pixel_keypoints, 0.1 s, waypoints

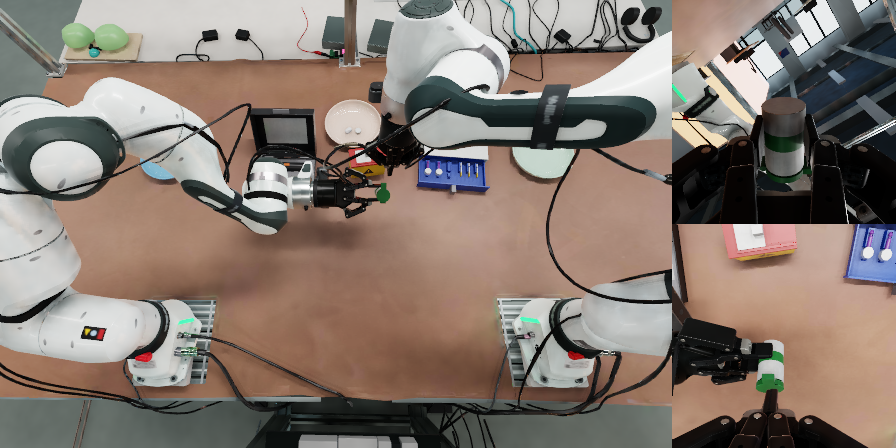R 127 -127 724, 2 47 88, 100 1 -3, 0. L 113 -84 826, 100 -1 -3, -1 -96 -28, 34. Camera 940, -3 -32 -95

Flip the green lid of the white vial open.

R555358552542413543554413543 L497454500542448506541459494
